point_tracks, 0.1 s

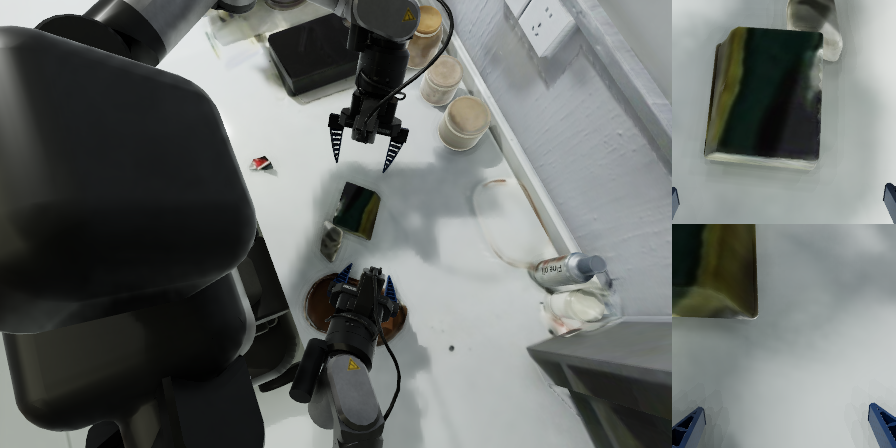R 70 109 803, 24 -55 80, 95 30 -8, 80. L 53 -132 794, -15 82 56, -98 -22 5, 97. Camera 825, 0 -25 -97
0: (358.2, 317.2, 0.706)
1: (346.5, 267.9, 0.806)
2: (391.3, 282.3, 0.799)
10: (372.9, 104.9, 0.727)
11: (334.3, 155.7, 0.797)
12: (388.4, 167.1, 0.791)

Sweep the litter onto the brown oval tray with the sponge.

0: (358.7, 317.4, 0.709)
1: (347.2, 268.3, 0.809)
2: (391.4, 282.5, 0.802)
10: (375.0, 107.7, 0.727)
11: (335.2, 157.9, 0.796)
12: (389.7, 170.3, 0.790)
